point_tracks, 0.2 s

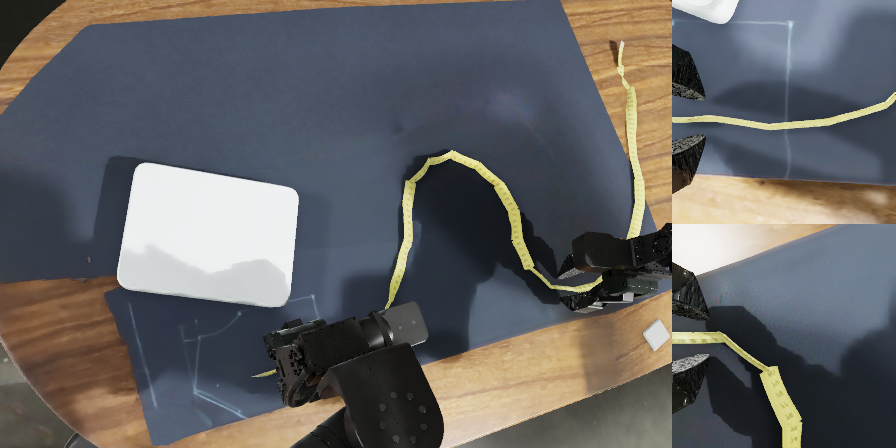R 378 105 1030, -32 29 90, 4 -95 31, 31. L -78 194 837, -32 29 90, 31 93 -18, 31. Camera 851, 32 -28 -90
0: (618.0, 271.4, 0.921)
1: (566.1, 302.5, 1.022)
2: (563.6, 272.4, 1.038)
10: (302.5, 360.7, 0.729)
11: (283.5, 387.4, 0.833)
12: (272.2, 350.2, 0.842)

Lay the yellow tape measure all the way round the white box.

0: (618.1, 271.3, 0.921)
1: (565.9, 300.3, 1.023)
2: (563.9, 273.9, 1.037)
10: (302.5, 361.5, 0.729)
11: (282.7, 384.8, 0.833)
12: (273.0, 352.8, 0.841)
